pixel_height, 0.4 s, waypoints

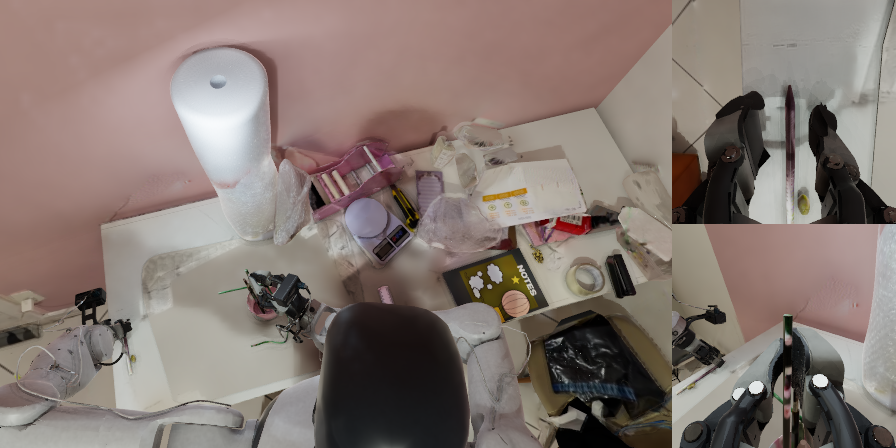R -179 1049 298, -84 -18 51, 48 16 86, 5. L -573 1281 221, -13 92 37, 95 0 33, 32. Camera 1303, 2 92 38, 100 -2 0

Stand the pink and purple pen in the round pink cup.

R257285190500500500495 L122327012500500500497
